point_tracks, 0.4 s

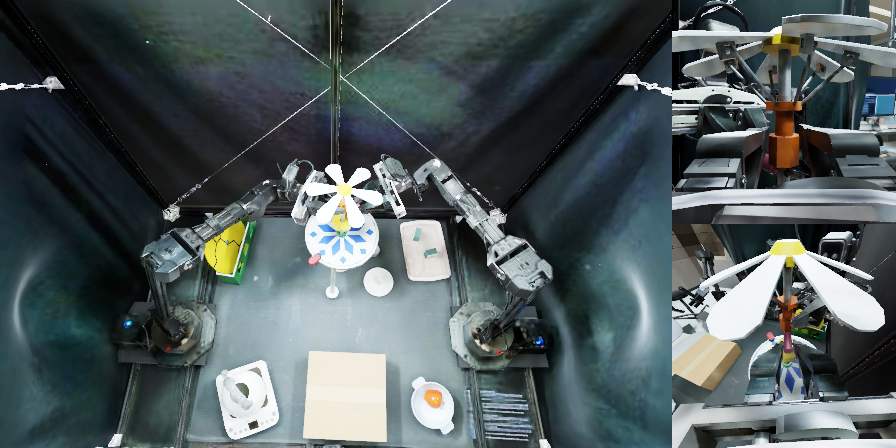R 56 -47 997, -90 41 11, -33 -85 41, 12. L 17 -48 968, 89 20 -41, -38 82 -42, 24. Camera 1250, 1 -43 -90
0: (400.0, 186.5, 0.983)
1: (359.7, 211.0, 0.990)
2: (355.4, 200.8, 1.003)
10: (302.3, 197.0, 1.018)
11: (339.5, 211.9, 0.959)
12: (345.9, 198.1, 0.978)

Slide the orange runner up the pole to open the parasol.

0: (399.8, 186.6, 0.983)
1: (358.7, 209.1, 0.992)
2: (356.0, 202.8, 1.001)
10: (302.5, 199.0, 1.026)
11: (341.1, 210.1, 0.972)
12: (344.0, 203.8, 0.981)
